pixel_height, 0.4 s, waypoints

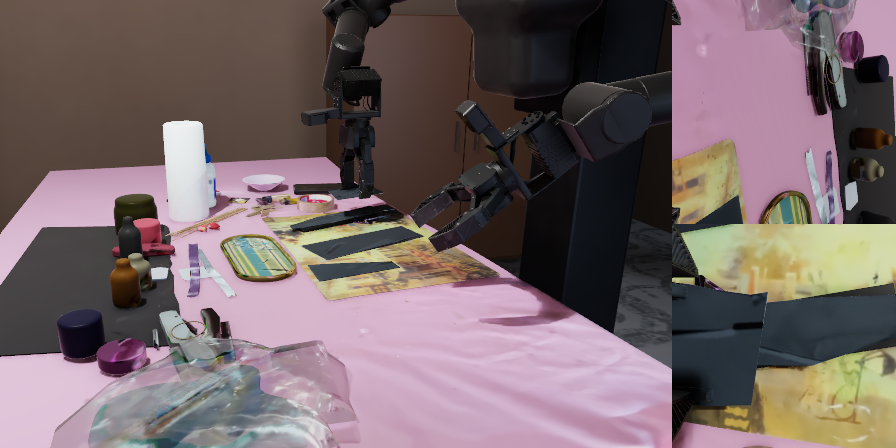R 45 341 1319, 1 100 1, -42 0 91, 75. L 120 295 860, -81 59 -8, -11 -1 99, 108. Camera 407, 0 30 95, 100 0 0

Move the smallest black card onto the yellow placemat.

R390212059499496501483
